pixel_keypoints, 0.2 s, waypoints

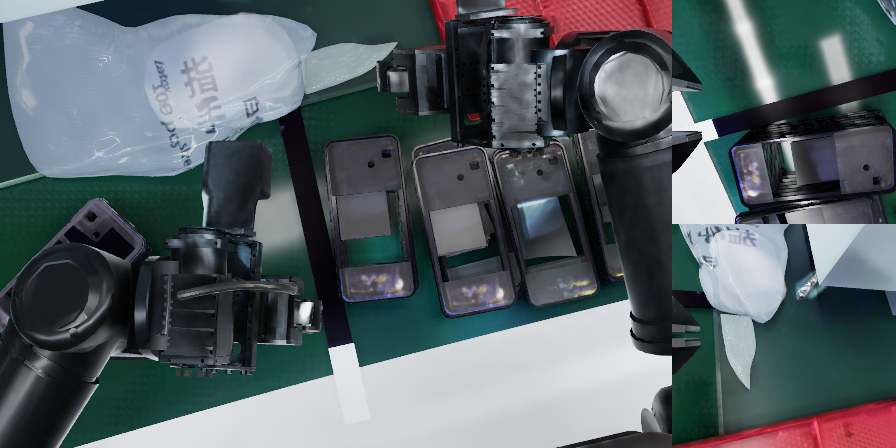R 52 -138 955, -41 -16 90, 91 -14 39, 4. L -44 84 925, 25 14 96, 97 1 -25, 31. Camera 1039, 0 -17 -98

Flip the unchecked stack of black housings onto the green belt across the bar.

R596265510522289511540288509 L465644508527658508479654506
